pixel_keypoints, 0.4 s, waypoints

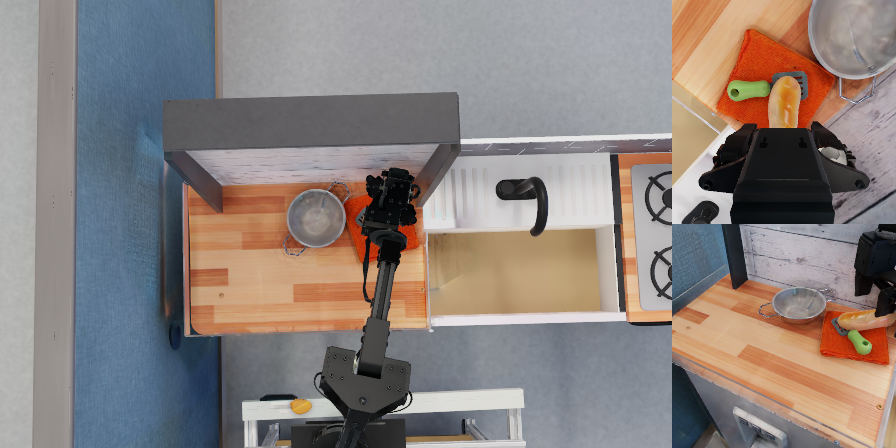R 85 -33 1102, 2 9 100, -71 -70 7, 50. Camera 1156, 0 -10 -100

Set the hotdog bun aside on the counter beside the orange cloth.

R558456502568497502536446501
